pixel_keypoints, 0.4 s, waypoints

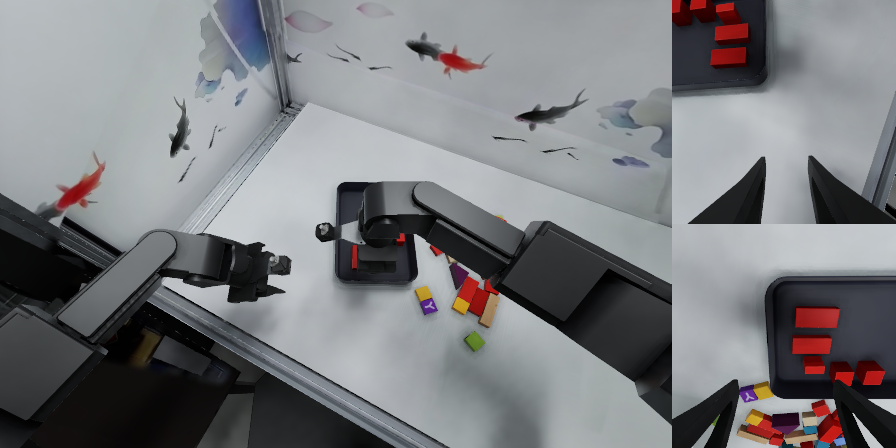R 72 59 594, 0 49 87, 2 -87 49, 73. L -110 115 589, 57 35 74, -4 91 -40, 32. Base. Camera 682, 0 -49 -87

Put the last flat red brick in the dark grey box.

done
